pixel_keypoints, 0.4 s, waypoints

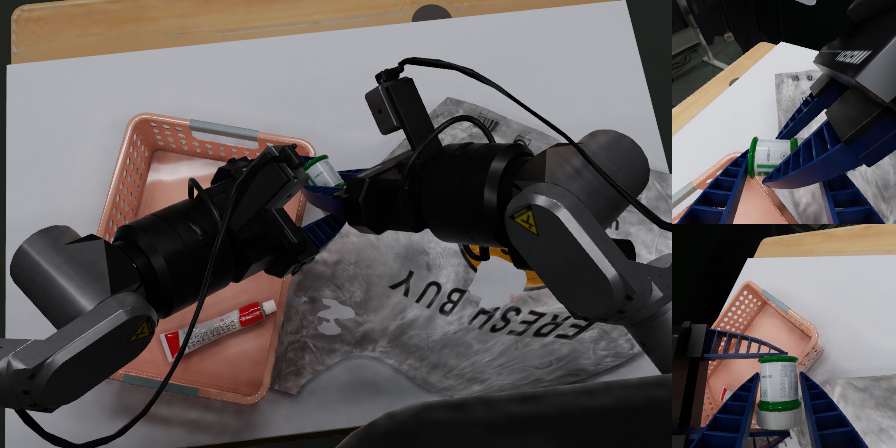R -10 -38 836, -69 -10 71, 70 -34 63, 39. L -13 -35 832, 70 -35 63, 60 76 -24, 59. Camera 920, 0 -29 -96

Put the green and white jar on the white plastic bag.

R590459501484457506516434497 L371532473484510484441431482
